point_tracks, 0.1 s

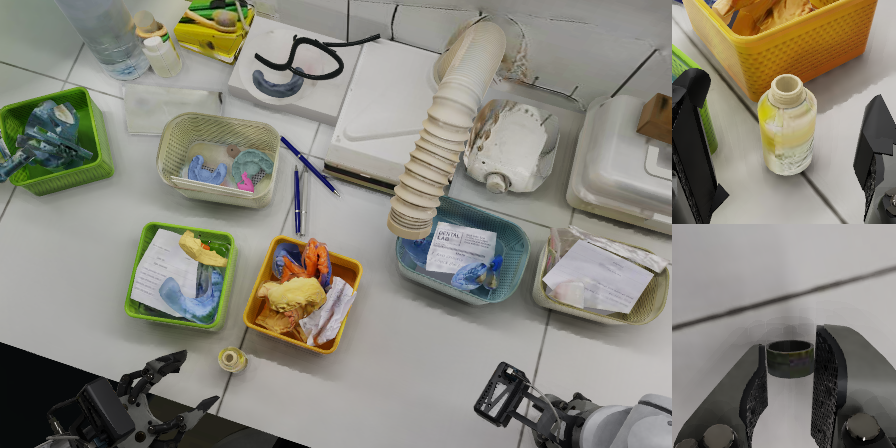R 272 261 824, -12 18 98, 56 -80 21, 18. L -172 193 782, 79 -55 27, 61 77 -20, 55. Camera 891, 0 -26 -97
0: (591.2, 437.7, 0.707)
1: (536.9, 436.2, 0.820)
2: (551.0, 411.1, 0.828)
10: (111.6, 441.5, 0.749)
11: (214.3, 404.1, 0.775)
12: (180.6, 354.9, 0.790)

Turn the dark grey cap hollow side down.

0: (570.8, 425.8, 0.706)
1: (535.4, 428.5, 0.820)
2: (542.7, 415.0, 0.824)
10: (111.6, 441.6, 0.749)
11: (214.1, 403.7, 0.775)
12: (180.8, 355.3, 0.790)
